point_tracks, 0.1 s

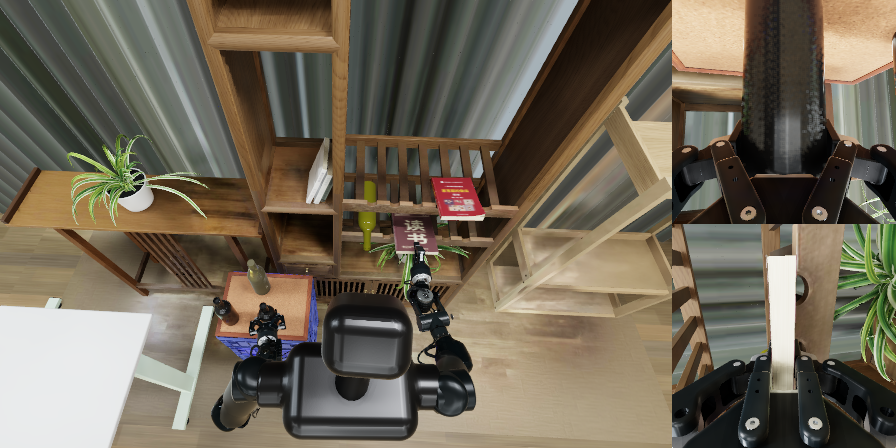R 322 90 1416, 4 -72 69, -2 69 72, 18. L -280 365 1443, -17 -46 87, -98 16 -11, 68. Camera 897, 0 -52 -85
0: (420.1, 270.5, 1.333)
1: (417.2, 243.2, 1.402)
2: (415.4, 249.3, 1.430)
10: (267.6, 334.6, 1.339)
11: (256.7, 315.2, 1.439)
12: (278.2, 311.2, 1.448)

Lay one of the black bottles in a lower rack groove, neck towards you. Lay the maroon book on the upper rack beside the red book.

0: (421.1, 271.3, 1.315)
1: (418.2, 243.7, 1.384)
2: (417.2, 246.7, 1.399)
10: (266.4, 332.8, 1.317)
11: (260.5, 312.1, 1.419)
12: (272.4, 309.9, 1.424)
